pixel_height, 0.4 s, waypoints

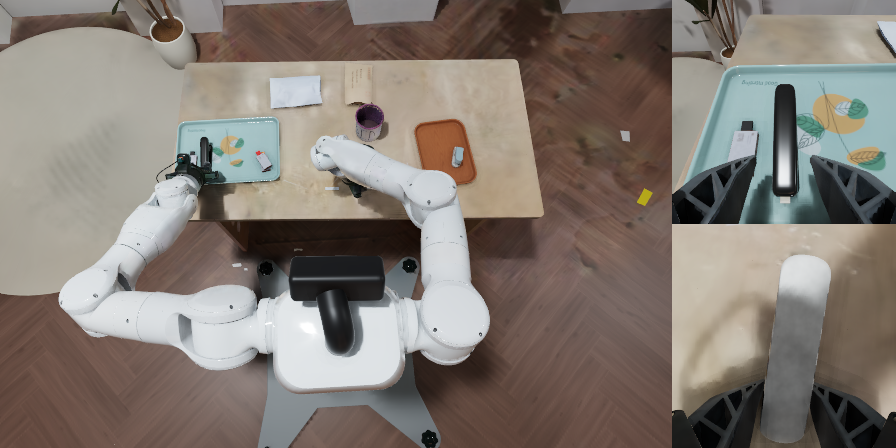R 77 1173 503, 40 92 6, 15 0 -99, 30. L -429 1114 539, -4 67 74, 100 0 6, 40. Camera 1189, -1 95 30, 100 1 0

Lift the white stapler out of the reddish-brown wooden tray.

R362183016500500500490 L199165076500500500500
